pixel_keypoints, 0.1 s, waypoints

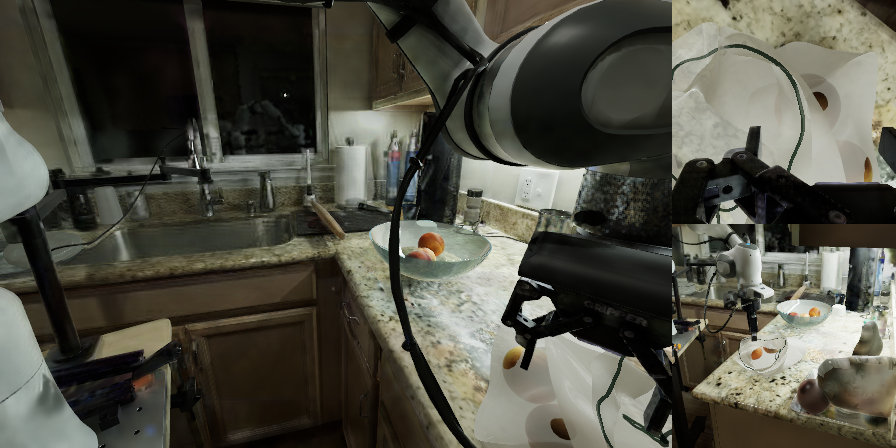R 244 168 269, 1 95 32, -70 -22 68, 88. Camera 350, -1 -95 -31

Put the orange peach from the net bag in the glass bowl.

R770672577812864576679759558
